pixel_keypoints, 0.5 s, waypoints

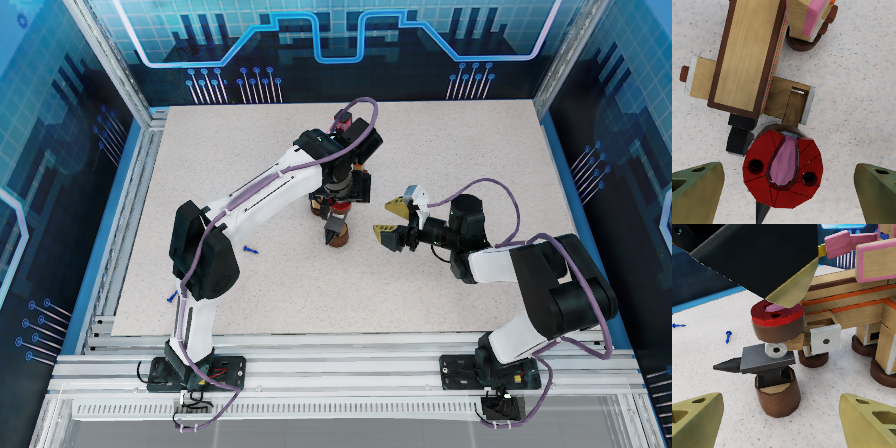R 105 -14 925, -89 -26 37, 44 -68 58, 64. L 12 -69 917, 8 14 99, 99 6 -9, 72. Camera 933, -2 -49 -87

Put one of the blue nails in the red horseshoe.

R599508493539504516555459484 L455454446492489441451464459
